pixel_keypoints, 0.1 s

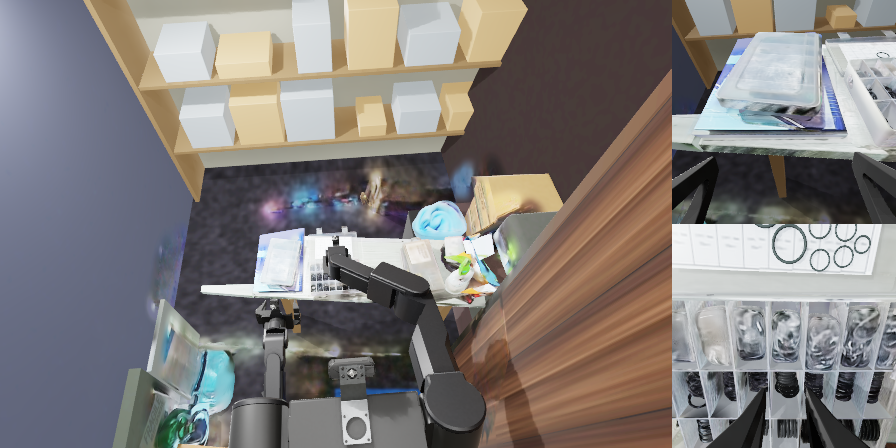R 7 180 1422, 3 46 89, 100 -7 0, 28. L -197 280 1350, -4 -56 83, 100 -5 1, 99. Camera 1335, -3 -55 -83

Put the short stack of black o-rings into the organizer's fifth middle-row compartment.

R503551485496571486511569486
